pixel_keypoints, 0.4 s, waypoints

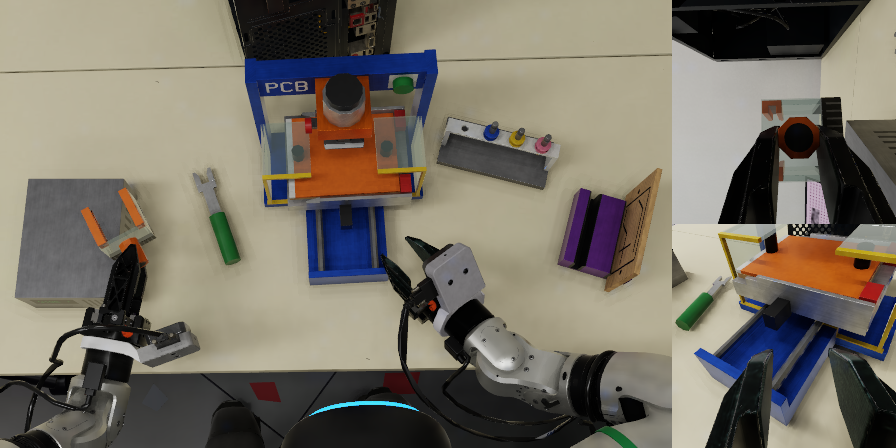R 73 33 880, -59 -63 50, 80 -55 25, 33. L -217 36 832, 16 -95 27, 0 27 96, 20. Camera 938, 0 -28 -96

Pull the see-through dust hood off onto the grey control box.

R568664493487553482530523490 L239729510252565501247559524
